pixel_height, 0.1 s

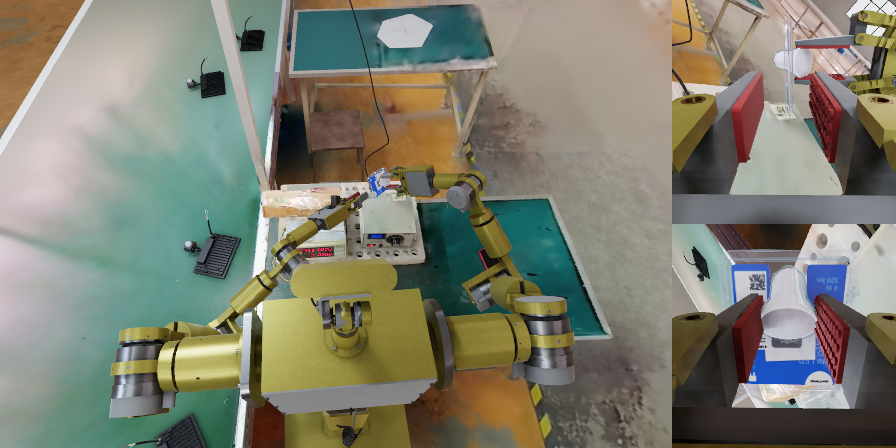R 158 1057 837, -60 62 50, 31 76 -57, 30. L 62 1046 766, 68 24 69, 66 -60 -45, 28. Camera 1323, -2 85 53, 100 2 0

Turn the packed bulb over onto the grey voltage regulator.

R387180269500500500497 L362195274500500500502
